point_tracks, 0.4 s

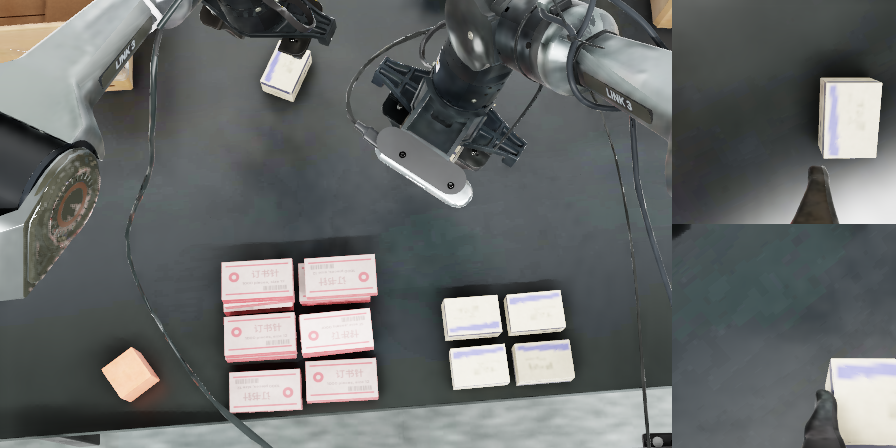R 89 -75 829, -13 33 94, -83 -55 8, 51. L -62 -183 844, 10 17 98, 92 36 -16, 54. Camera 853, -4 -31 -95
0: (463.0, 84.7, 0.717)
1: (461.4, 165.3, 0.826)
2: (398.0, 124.8, 0.832)
10: (246.7, -20.0, 0.726)
11: (306.8, 47.2, 0.838)
12: (237.1, 22.4, 0.850)

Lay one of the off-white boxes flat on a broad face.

0: (483.1, 74.5, 0.752)
1: (451.8, 175.3, 0.845)
2: (407.6, 127.4, 0.858)
10: (259.3, 15.4, 0.788)
11: (312.9, 74.6, 0.900)
12: (247.6, 50.9, 0.911)
